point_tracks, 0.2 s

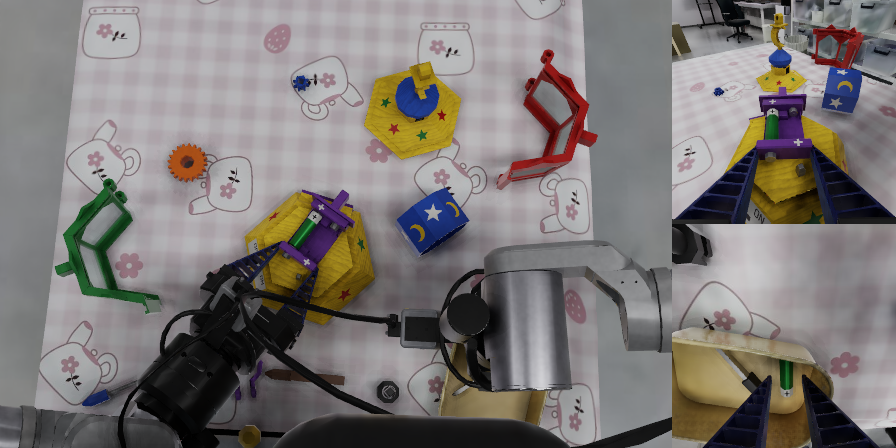R 181 136 927, 0 21 98, 5 -98 21, 32. L -49 44 916, 58 -69 43, 79 59 -13, 52. Camera 968, 0 -21 -98
0: (507.1, 328.2, 0.810)
1: (485.1, 357.9, 0.922)
2: (485.5, 314.6, 0.933)
10: (231.0, 336.0, 0.864)
11: (319.2, 278.9, 0.911)
12: (271.9, 242.9, 0.920)

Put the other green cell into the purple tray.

0: (504.6, 329.3, 0.818)
1: (483.2, 359.6, 0.929)
2: (483.6, 315.1, 0.941)
10: (231.2, 336.1, 0.864)
11: (306.0, 268.9, 0.914)
12: (285.2, 253.0, 0.918)
